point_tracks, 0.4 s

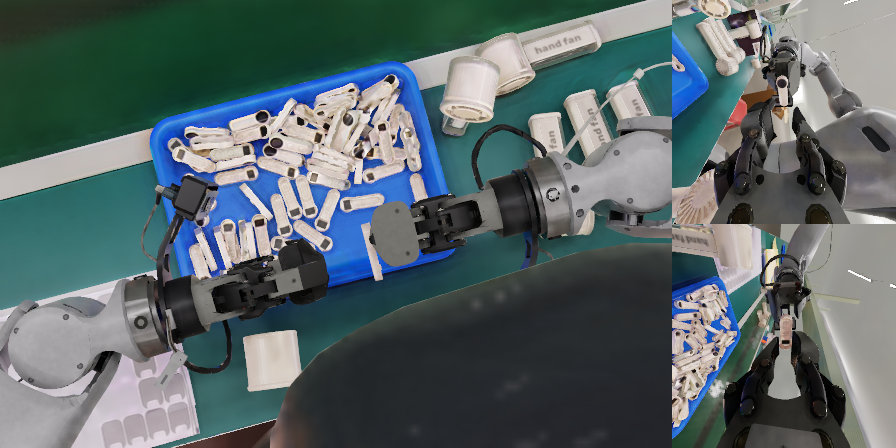R 41 15 794, -97 25 4, -5 -3 -100, 16. L -20 44 791, 96 -27 -1, 0 1 -100, 21. Camera 1022, 0 -17 -99
0: (502.4, 207.4, 0.789)
1: (379.1, 239.5, 0.812)
2: (379.4, 239.2, 0.776)
10: (193.5, 304.9, 0.792)
11: (314.8, 272.2, 0.771)
12: (315.9, 269.2, 0.812)

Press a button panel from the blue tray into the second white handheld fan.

0: (499.4, 205.3, 0.789)
1: (376.3, 238.4, 0.800)
2: (377.1, 238.9, 0.780)
10: (211.6, 300.8, 0.791)
11: (333.5, 267.9, 0.770)
12: (333.7, 265.1, 0.812)
